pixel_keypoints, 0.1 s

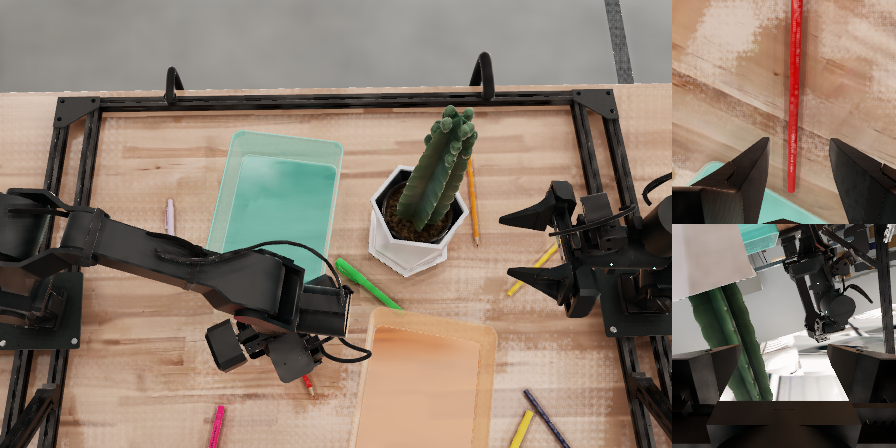R 230 29 835, -100 -2 4, -4 77 -63, 80. L -77 157 925, 5 36 93, -90 41 -11, 31. Camera 980, 0 -39 -92

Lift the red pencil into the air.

L440637542437674537465654537
